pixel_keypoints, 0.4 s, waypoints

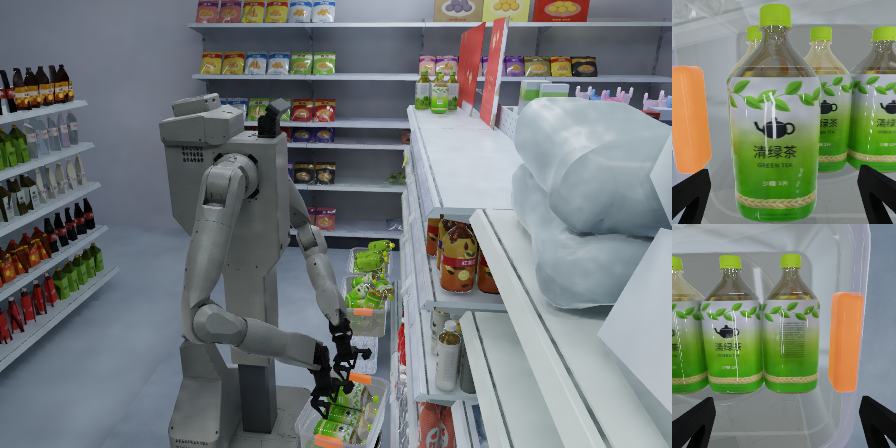R -22 644 1776, 20 94 27, -34 33 -88, 89. L 51 583 1978, 19 94 27, -33 32 -89, 89. Base. Camera 385, 0 -94 -34

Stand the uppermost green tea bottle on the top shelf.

R487730500 L507682500509734500517710500 B514500500
